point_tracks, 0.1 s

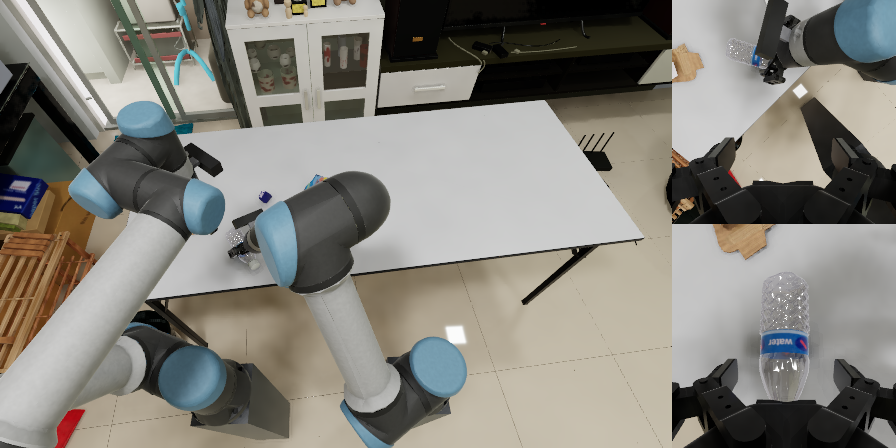R -284 77 1132, -43 23 87, 78 -38 49, 85. L -315 -10 807, -1 56 83, 79 51 -34, 85. Camera 1812, -1 -55 -83
0: (256.9, 240.6, 1.028)
1: (233.1, 254.7, 1.106)
2: (262.5, 241.2, 1.158)
10: (180.8, 186.1, 0.708)
11: (214.9, 231.7, 0.789)
12: (185.0, 208.5, 0.825)

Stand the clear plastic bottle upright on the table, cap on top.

0: (252.2, 241.4, 1.065)
1: (229.4, 255.0, 1.143)
2: (258.0, 241.8, 1.195)
10: (180.8, 186.1, 0.708)
11: (214.9, 231.7, 0.789)
12: (185.0, 208.6, 0.825)
